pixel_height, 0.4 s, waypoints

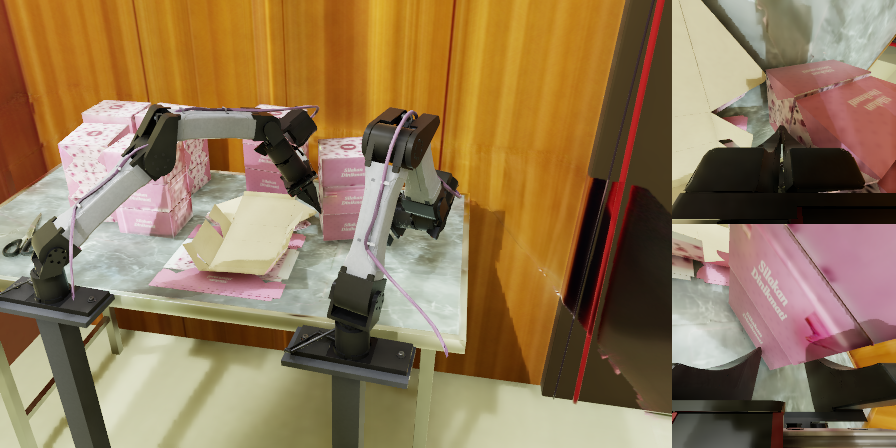R 92 712 1263, -75 23 62, 46 -49 74, 65. L -42 692 1289, 50 86 11, 85 -51 16, 0. Camera 760, 0 50 87, 100 0 0

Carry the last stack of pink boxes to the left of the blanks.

R364207096498496508499 L315182140503501493500
